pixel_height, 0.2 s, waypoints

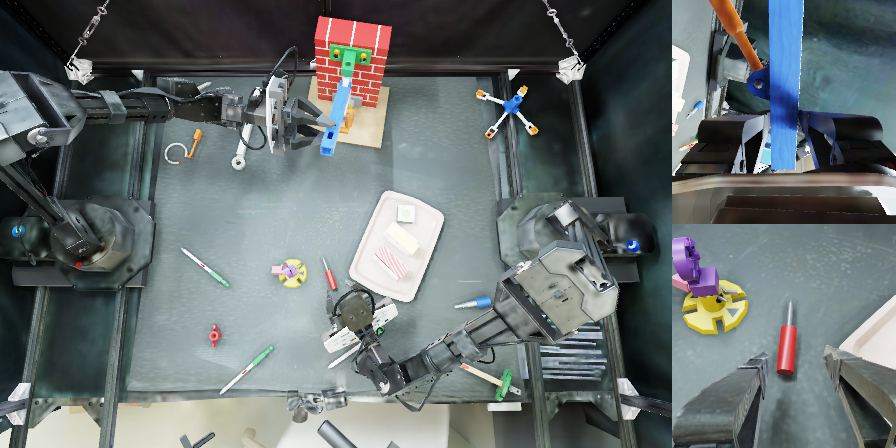R 16 833 62, -40 50 77, 88 -2 48, 34. L -5 662 330, 99 0 -17, 6 -94 34, 22. Camera 877, 1 97 23, 100 -1 0

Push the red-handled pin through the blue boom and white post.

R338288039500507501499 L329132216500501499478
